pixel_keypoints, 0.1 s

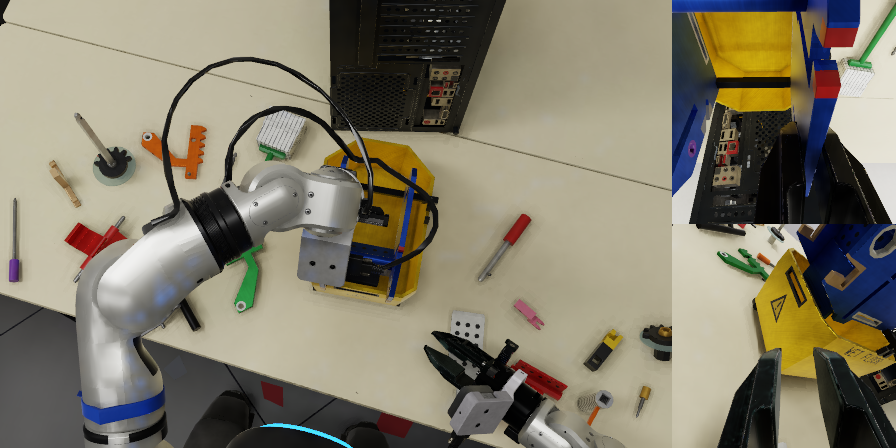R 119 144 842, -76 -53 39, 37 -83 -41, 18. L 3 -34 792, 7 -10 99, -98 -18 5, 6. Camera 942, 0 -32 -95

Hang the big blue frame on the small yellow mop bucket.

R678775511584717519594674515 L495466500495452500512457500
